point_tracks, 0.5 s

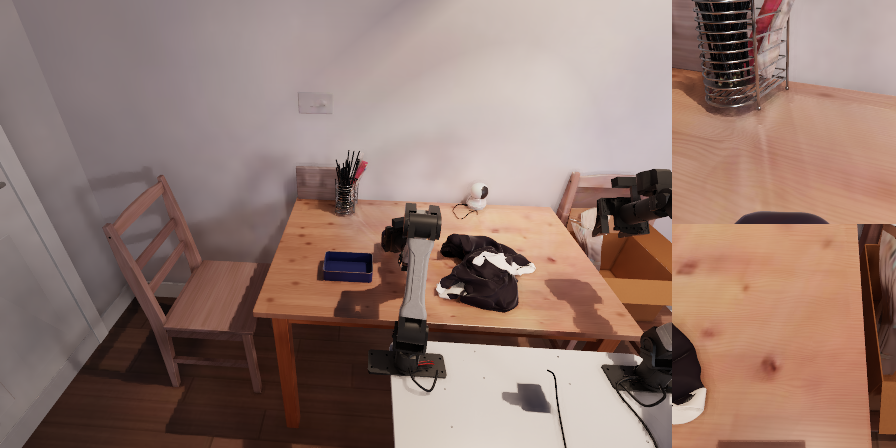R 811 33 1075, 3 18 98, 100 3 -4, 74. L 205 61 1371, -31 -42 85, 95 -16 27, 48. Camera 852, 0 -83 -55
0: (640.3, 228.3, 0.957)
1: (592.0, 234.6, 1.077)
2: (624.3, 235.4, 1.074)
10: (404.9, 255.6, 1.268)
11: (398.0, 238.5, 1.380)
12: (381.7, 241.6, 1.362)

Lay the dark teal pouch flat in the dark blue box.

0: (640.3, 228.3, 0.958)
1: (592.0, 234.6, 1.077)
2: (624.3, 235.5, 1.074)
10: (406.9, 241.9, 1.231)
11: (399.0, 225.3, 1.341)
12: (383.6, 228.2, 1.324)
